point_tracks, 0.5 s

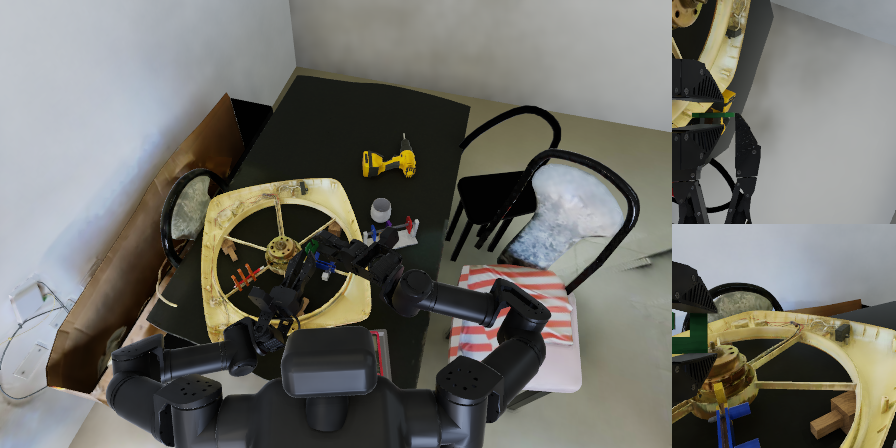R -50 55 1153, -72 -24 65, 25 79 56, 39. L -85 93 1126, 35 -80 49, 87 8 -49, 22. Camera 1185, -2 -57 -82
0: (348.9, 254.2, 1.074)
1: (316.4, 234.9, 1.136)
2: (321.8, 249.9, 1.170)
10: (289.7, 292.4, 1.067)
11: (312.7, 256.9, 1.116)
12: (300.8, 255.2, 1.136)

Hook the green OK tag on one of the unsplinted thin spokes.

0: (348.9, 254.1, 1.074)
1: (318.2, 239.9, 1.147)
2: (320.1, 245.0, 1.159)
10: (290.5, 292.3, 1.067)
11: (310.0, 256.1, 1.121)
12: (304.3, 255.4, 1.131)
